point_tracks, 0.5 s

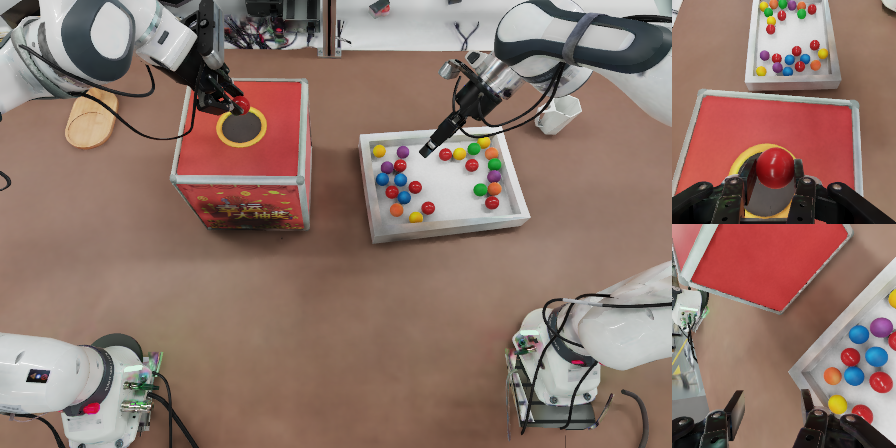R 205 -165 883, -57 62 54, 41 -36 84, 50. L -197 -239 782, 47 27 84, 10 93 -35, 34. Camera 1027, 2 -38 -92
0: (469.4, 107.4, 0.818)
1: (425.0, 152.7, 0.854)
2: (431.9, 146.3, 0.913)
10: (187.7, 65.3, 0.681)
11: (235.6, 113.7, 0.773)
12: (235.2, 91.1, 0.792)

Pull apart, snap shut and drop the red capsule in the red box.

0: (469.9, 104.4, 0.920)
1: (447.4, 149.4, 1.004)
2: (450.9, 130.6, 1.040)
10: (198.9, 77.0, 0.742)
11: (234.3, 118.1, 0.845)
12: (234.3, 110.2, 0.852)
